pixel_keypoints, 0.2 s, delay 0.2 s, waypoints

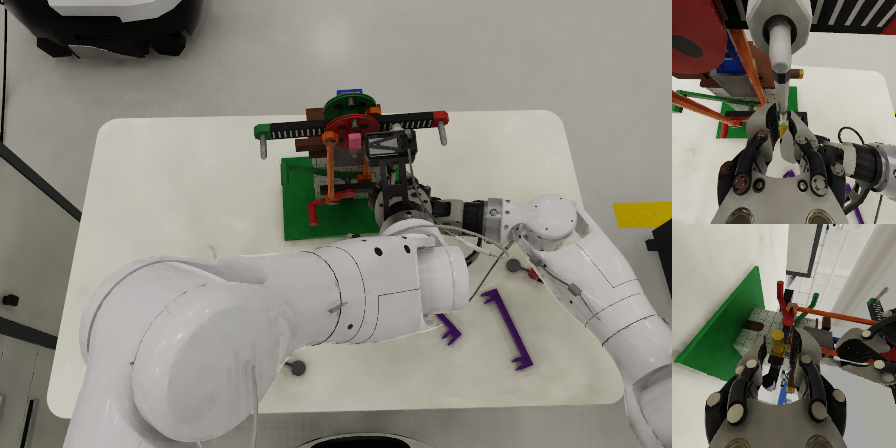R 105 -16 855, -95 -7 30, -26 -37 -89, 30. L 92 -76 777, -2 -60 80, 100 -9 -4, 14. Camera 897, 0 -39 -92

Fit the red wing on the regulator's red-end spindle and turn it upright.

R658495482587497489582477484 L569525440568449448548452447
